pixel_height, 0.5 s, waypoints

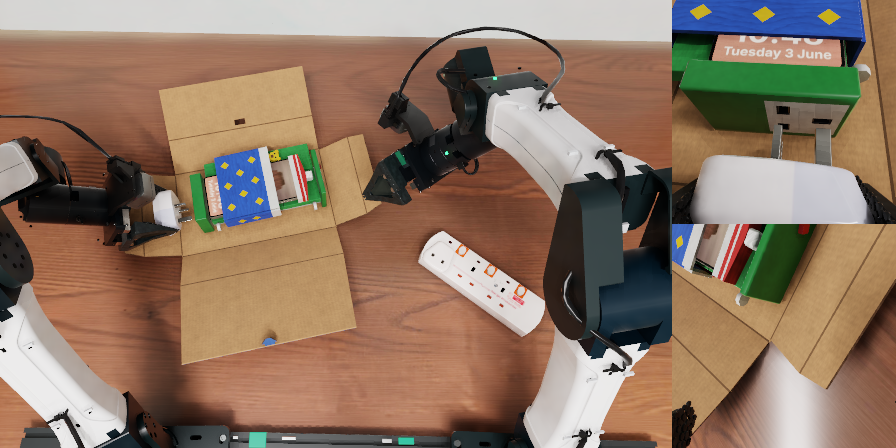R 78 641 344, -62 78 0, 59 47 66, 102. L -285 704 320, 77 61 20, 24 0 -97, 68. Camera 750, -1 92 39, 100 1 0

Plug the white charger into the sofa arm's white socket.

R365159120536452509501 L165212046500500500459
